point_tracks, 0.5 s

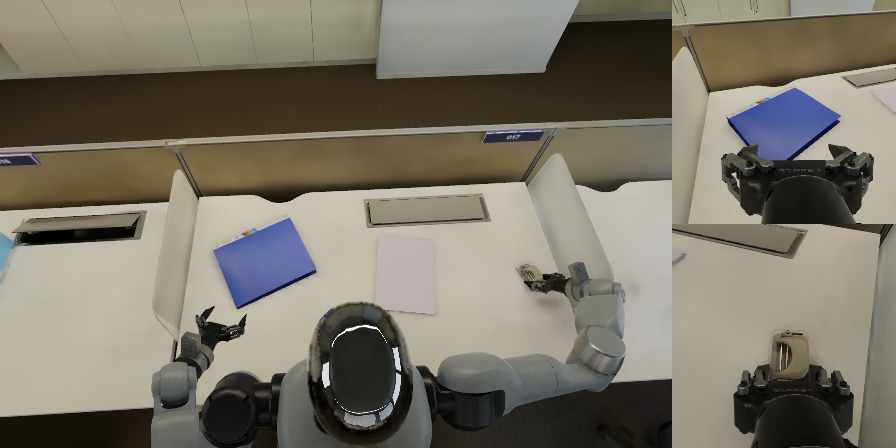R 716 201 1439, -23 -2 97, 92 -34 21, 58. L -317 258 1187, 20 -41 89, 97 20 -12, 102. Camera 1344, 0 -52 -85
0: (557.8, 284.7, 1.322)
1: (523.5, 282.9, 1.431)
2: (541.0, 275.1, 1.447)
10: (211.6, 336.3, 1.080)
11: (249.7, 314.5, 1.179)
12: (211.7, 305.2, 1.194)

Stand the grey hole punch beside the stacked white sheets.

0: (558.3, 284.4, 1.320)
1: (526.1, 281.8, 1.431)
2: (539.5, 275.8, 1.443)
